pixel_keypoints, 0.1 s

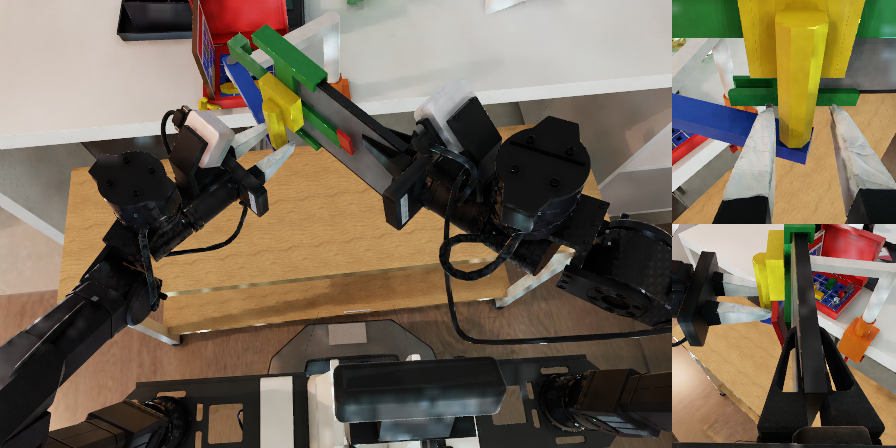R 38 -85 470, -70 -53 48, 69 -67 28, 9. L -73 -104 563, 68 -63 38, 73 63 -25, 32. Camera 705, 0 -38 -93

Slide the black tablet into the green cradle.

R638464500531384503544365498 L362463500456393499424351501
